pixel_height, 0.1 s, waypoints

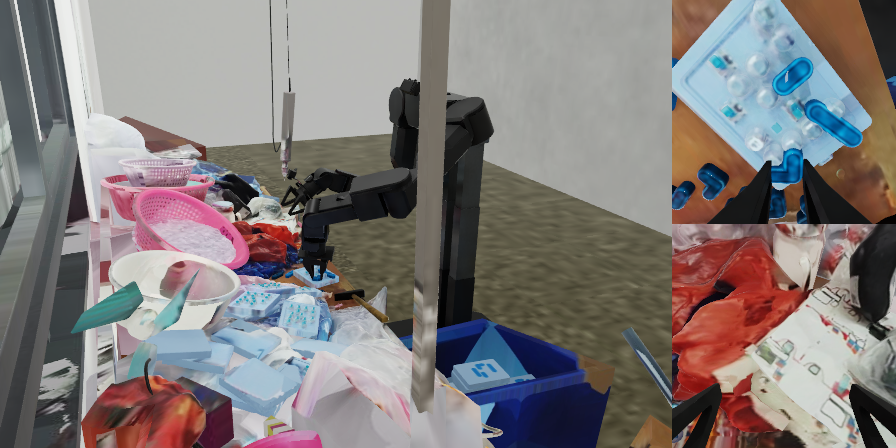R -173 689 2057, -76 60 -25, -33 -3 94, 99. L -57 775 1662, 2 98 18, 99 1 -13, 23. Camera 807, 0 34 94, 100 0 0

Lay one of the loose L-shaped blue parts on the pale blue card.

R288208117500500500500 L317276031500501499494
